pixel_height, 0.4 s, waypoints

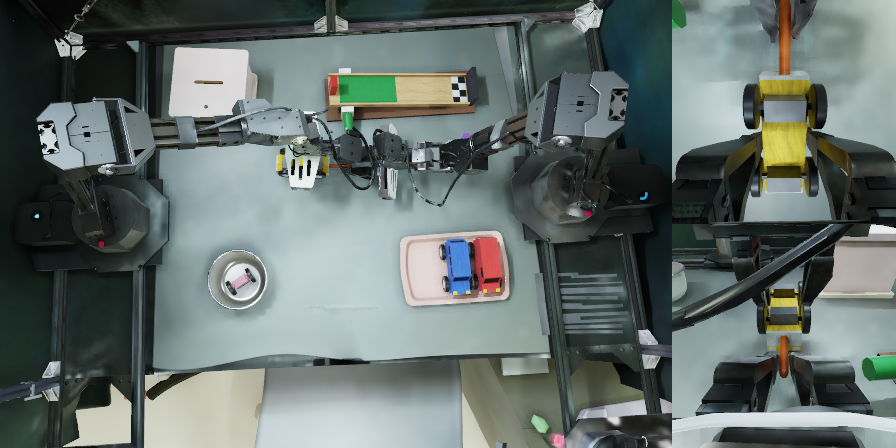R 20 992 303, -93 35 3, 4 -1 100, 7. L -71 988 307, 0 100 0, -3 0 -100, 36. Camera 1029, 0 98 18, 100 0 0

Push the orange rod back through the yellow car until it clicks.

R338166039500499501493 L303164042500500500464
